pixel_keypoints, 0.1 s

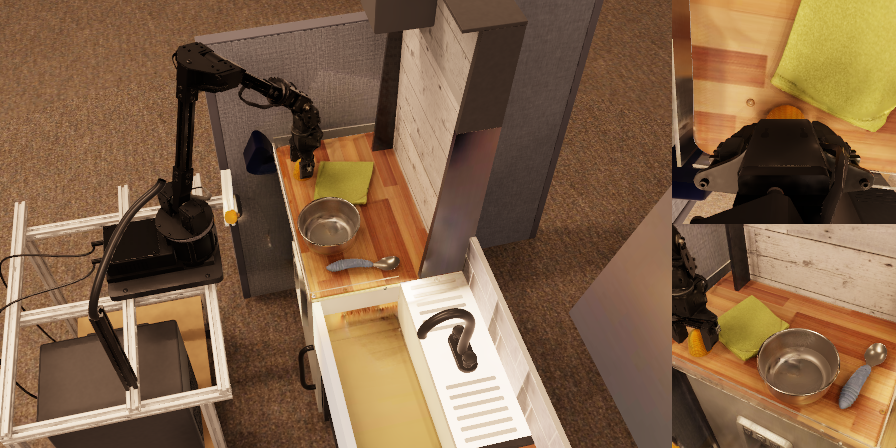R -70 -120 1409, -3 65 76, 35 72 -60, 45. Camera 1038, 0 -64 -77

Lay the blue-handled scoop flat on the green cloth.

R466333490461384493472419490
